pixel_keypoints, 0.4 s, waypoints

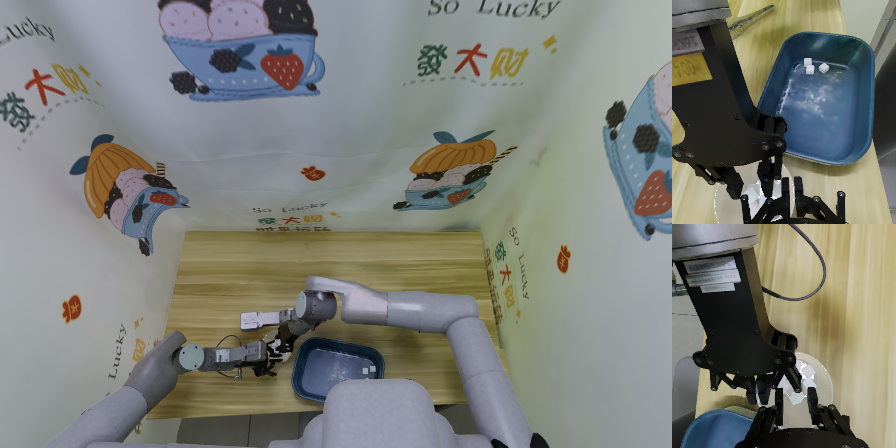R -154 325 1149, -44 53 72, -12 -83 54, 25. L -160 366 1140, 76 18 62, 11 91 -41, 5. Camera 1272, -2 -47 -88

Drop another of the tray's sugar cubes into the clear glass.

R478641481462676485460656481 L402701500442705501442695499
